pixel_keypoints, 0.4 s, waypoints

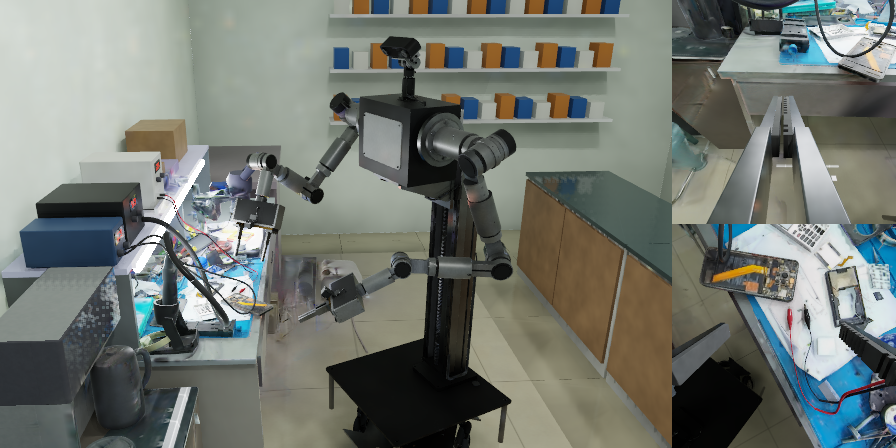R -277 98 1889, -20 98 -9, -91 -15 39, 92. L -91 261 1645, -88 45 12, -6 -37 93, 3. Base. Camera 861, 0 -94 -34

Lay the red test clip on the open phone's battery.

R422492499423550503404544495 L506612500468636502468644498 B501500500
